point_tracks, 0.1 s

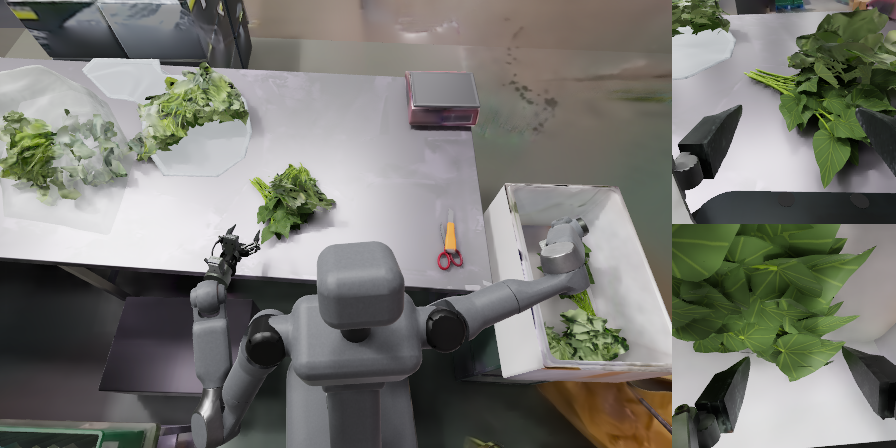R 939 112 1436, 57 29 77, -22 -85 48, 75. L -310 14 1263, 20 -68 70, 98 20 -9, 88. Camera 1251, -1 -47 -88
0: (569.8, 244.9, 1.343)
1: (578.4, 262.9, 1.413)
2: (565.7, 241.7, 1.459)
10: (233.5, 253.5, 1.179)
11: (262.1, 231.1, 1.258)
12: (232.7, 225.0, 1.268)

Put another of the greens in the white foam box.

0: (576.3, 238.5, 1.300)
1: (585.3, 258.7, 1.369)
2: (570.6, 234.0, 1.419)
10: (233.6, 253.5, 1.179)
11: (262.2, 231.1, 1.258)
12: (232.8, 225.0, 1.268)
